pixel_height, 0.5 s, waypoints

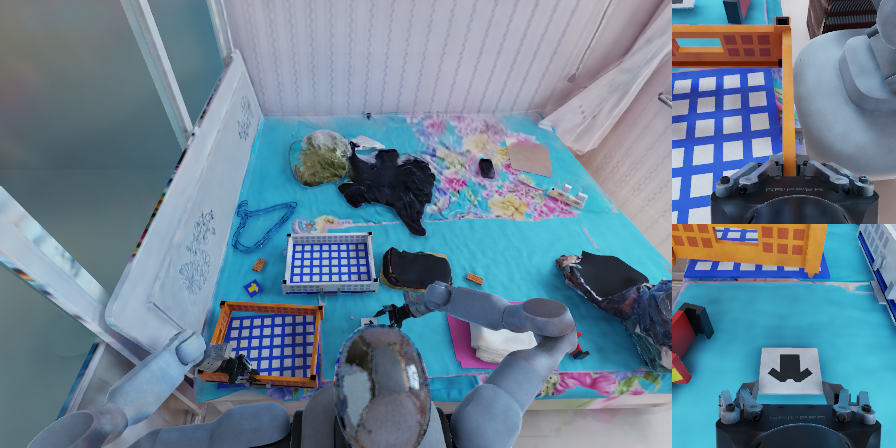R 149 1212 565, -68 73 -2, -4 -1 100, 69. L -261 1158 352, 56 83 -3, -6 0 -100, 12. Camera 1236, 0 74 67, 100 0 0

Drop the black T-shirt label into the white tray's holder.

R361312065541459463485 L260379077500500500488
